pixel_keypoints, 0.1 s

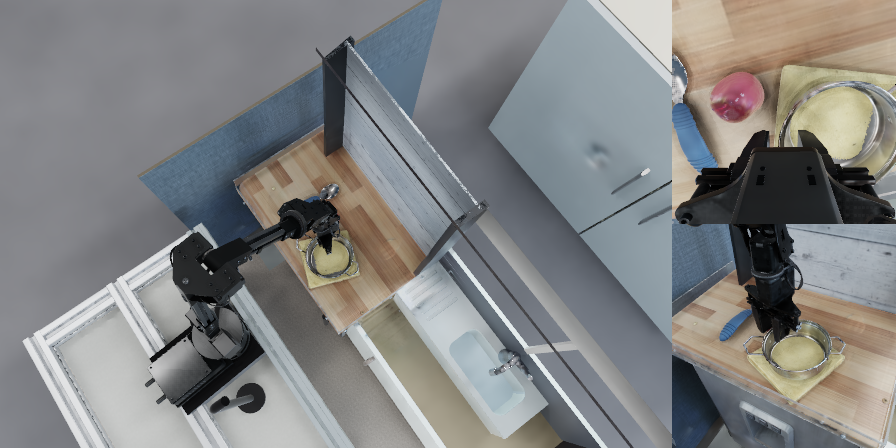R -32 24 1106, -1 28 96, 35 90 -26, 22. Camera 1110, 0 -27 -96

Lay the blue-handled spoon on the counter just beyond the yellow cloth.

R484487482481497485490529483
